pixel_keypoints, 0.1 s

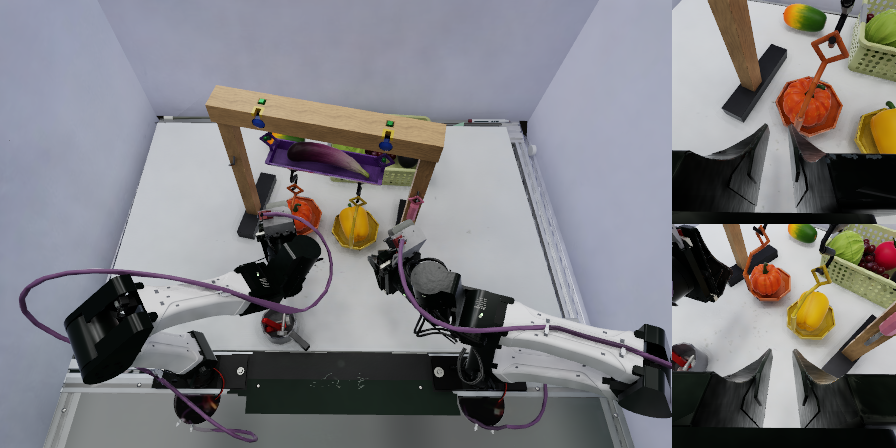R 82 65 821, -53 -57 62, 84 -45 30, 22. L -130 11 925, -21 -71 68, 98 -20 10, 22. Camera 944, 1 -51 -86

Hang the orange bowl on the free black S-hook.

R578608500533554501547541499 L431581462442516468427516470
